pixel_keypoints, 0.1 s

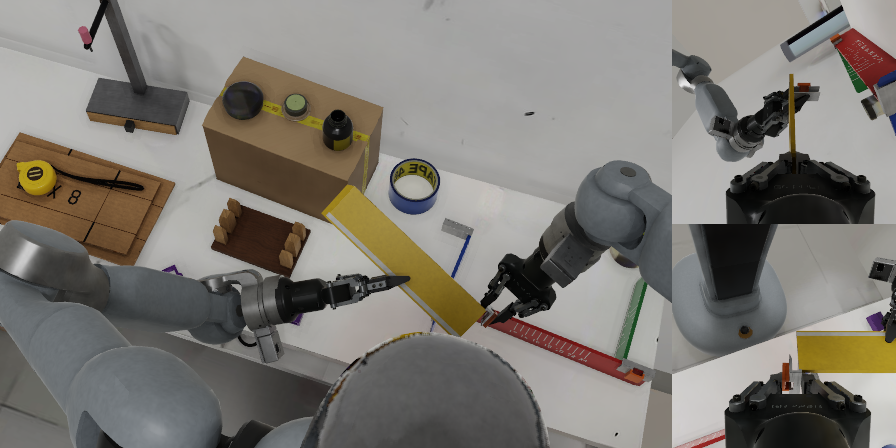R 223 136 1204, -42 54 73, -73 -68 9, 21. L 101 83 1200, 96 -18 -20, 19 -7 98, 6. Camera 1300, 0 -44 -90

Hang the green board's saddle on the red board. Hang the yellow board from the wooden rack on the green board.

R697577500654644501644630499 L490603500570580507566586493
